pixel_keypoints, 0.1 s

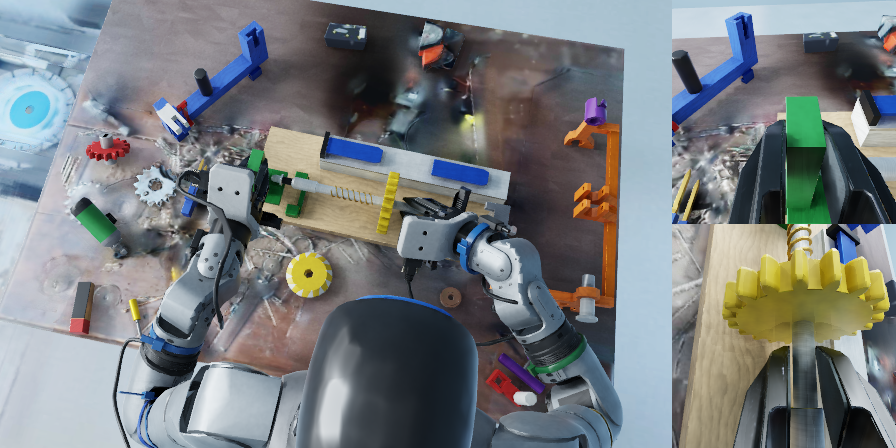R 98 -22 844, -61 -39 69, 19 -92 -35, 15. L -103 -77 813, 22 -81 54, 97 22 -6, 16. Camera 859, 0 -31 -95

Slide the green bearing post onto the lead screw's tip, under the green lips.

R640530500570486497574466503 L397522500432410499417405498
